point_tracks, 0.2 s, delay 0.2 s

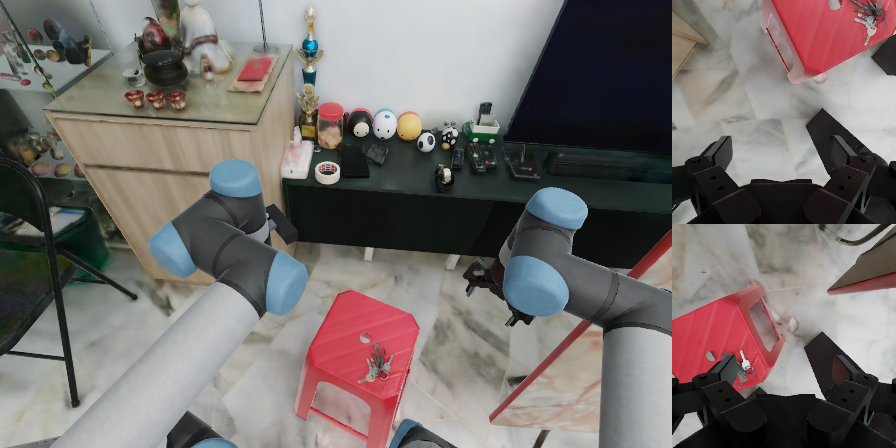R 323 174 719, -3 69 72, 66 55 -50, 85. L -164 125 744, -2 69 73, 59 59 -54, 85. Camera 963, 3 -68 -73
0: (512.6, 273.2, 0.632)
1: (468.1, 290.5, 0.745)
2: (512.5, 324.2, 0.692)
10: (252.1, 246.0, 0.656)
11: (272.5, 298.3, 0.715)
12: (249.8, 265.3, 0.772)

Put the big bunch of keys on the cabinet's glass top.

0: (512.5, 273.3, 0.632)
1: (468.0, 290.6, 0.745)
2: (512.4, 324.3, 0.693)
10: (278.0, 244.3, 0.692)
11: (287.5, 299.7, 0.737)
12: (279.8, 263.8, 0.810)
